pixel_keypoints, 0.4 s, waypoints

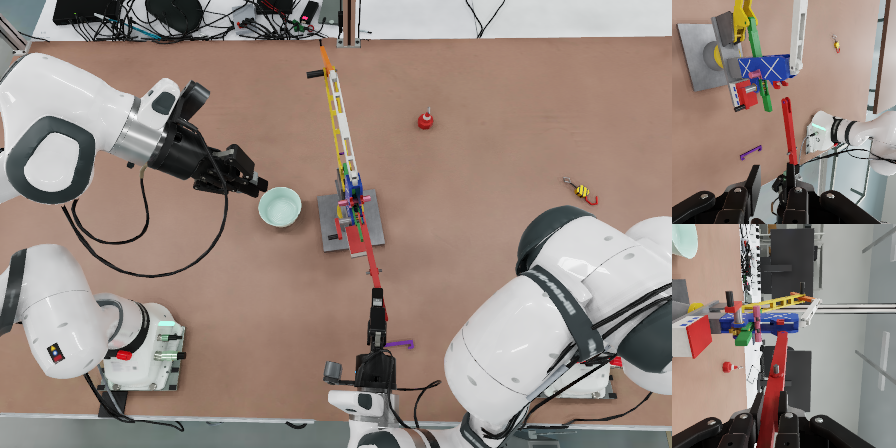R 82 142 794, 7 -92 39, -4 -39 -92, 17. L -138 -63 696, 73 33 59, 68 -28 -68, 25. Camera 1060, -3 -38 -93

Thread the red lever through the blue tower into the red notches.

R539703497541610489541606508 L356402501429438499413452504
